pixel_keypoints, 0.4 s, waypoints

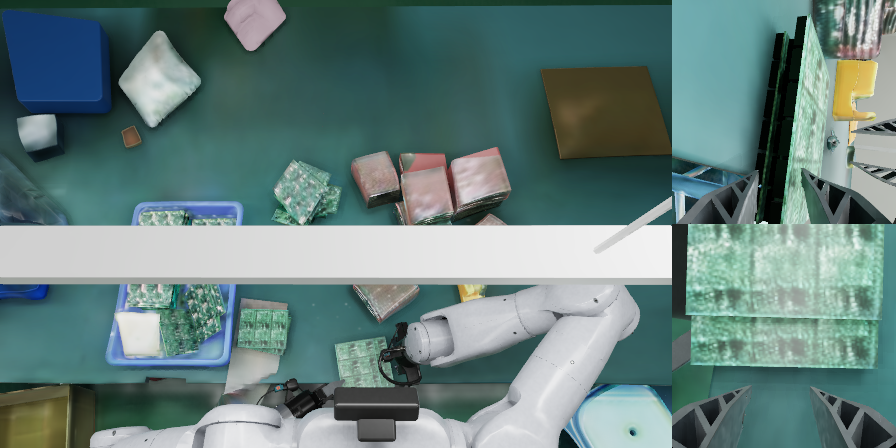R 148 334 1209, -21 39 90, -16 -92 36, 30. L 14 404 1223, 78 -33 53, 31 -53 -79, 23. Camera 1311, -1 -36 -93

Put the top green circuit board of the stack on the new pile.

R576690500561715501557688499 L467778502509734488505740496
